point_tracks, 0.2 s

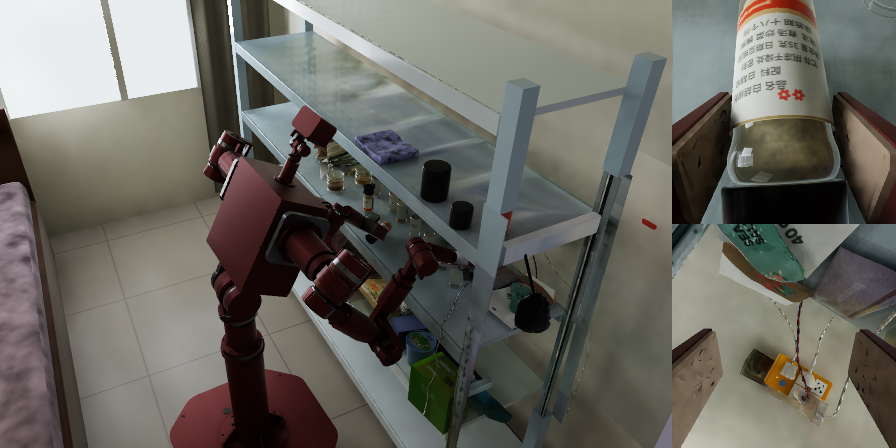R 454 131 1792, 82 24 52, -54 1 84, 58. L 148 32 2106, 47 28 84, 74 39 -55, 40. Base. Camera 1245, 0 -83 -56
0: (457.5, 259.0, 1.730)
1: (495.5, 267.9, 1.760)
2: (476.2, 266.7, 1.825)
10: (363.1, 223.4, 2.005)
11: (384.3, 236.4, 2.089)
12: (371.1, 229.7, 2.122)
base: (0.000, 0.000, 0.000)

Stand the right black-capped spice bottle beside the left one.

0: (457.4, 258.9, 1.730)
1: (495.5, 267.8, 1.760)
2: (476.1, 266.6, 1.825)
10: (361.5, 218.2, 1.986)
11: (381.9, 229.8, 2.074)
12: (372.3, 223.2, 2.100)
base: (0.000, 0.000, 0.001)
